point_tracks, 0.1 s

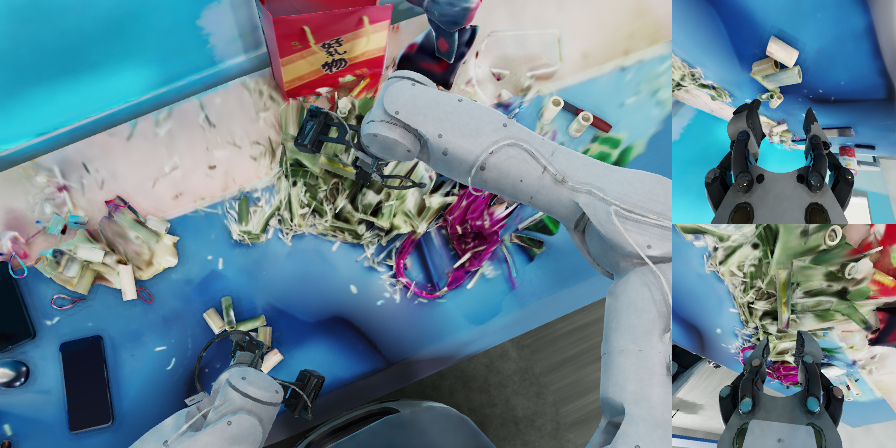R 48 -100 1076, -16 17 97, 36 -91 22, 36. L -156 220 1032, -16 -7 98, -41 91 0, 54. Camera 1148, 0 -24 -97
0: (381.3, 143.7, 0.959)
1: (358.8, 179.7, 1.070)
2: (370.6, 149.9, 1.082)
10: (240.0, 384.2, 0.914)
11: (229.7, 381.6, 1.032)
12: (248.6, 339.4, 1.032)

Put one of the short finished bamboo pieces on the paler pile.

0: (381.2, 144.2, 0.960)
1: (358.6, 180.4, 1.070)
2: (370.5, 150.5, 1.083)
10: (253.8, 380.6, 0.920)
11: (238.6, 379.9, 1.036)
12: (263.8, 341.1, 1.040)
